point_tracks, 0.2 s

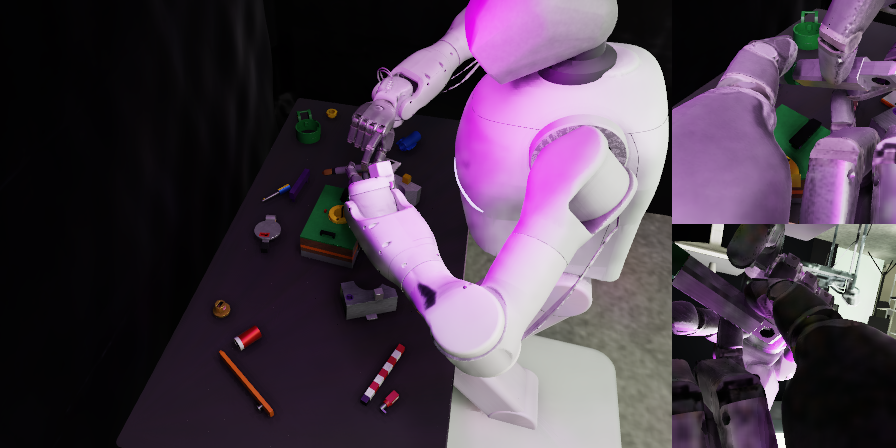R 71 -123 1177, -28 96 -2, 55 18 82, 12, tips -45 -83 197, -43 -102 196, -28 -77 98, -6 -78 91, 12 -85 82. L 53 -122 1186, -24 -79 57, 63 32 70, 37, tips -50 73 197, -48 120 197, -26 79 99, -6 81 93, 13 87 83. Camera 994, 0 -69 -72
0: (383.2, 117.3, 1.180)
1: (364.3, 166.9, 1.164)
2: (371.5, 170.7, 1.190)
3: (-0.045, -0.083, 0.197)
4: (-0.043, -0.102, 0.196)
5: (-0.028, -0.077, 0.098)
6: (-0.006, -0.078, 0.091)
7: (0.012, -0.085, 0.082)
10: (374.6, 210.8, 1.118)
11: (367.1, 174.5, 1.206)
12: (351.7, 164.4, 1.166)
13: (-0.050, 0.073, 0.197)
14: (-0.048, 0.120, 0.197)
15: (-0.026, 0.079, 0.099)
16: (-0.006, 0.081, 0.093)
17: (0.013, 0.087, 0.083)

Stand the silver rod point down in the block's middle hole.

0: (383.1, 117.3, 1.180)
1: (365.7, 167.6, 1.169)
2: (370.2, 170.0, 1.185)
10: (374.3, 214.3, 1.115)
11: (367.2, 177.9, 1.205)
12: (350.9, 167.4, 1.163)
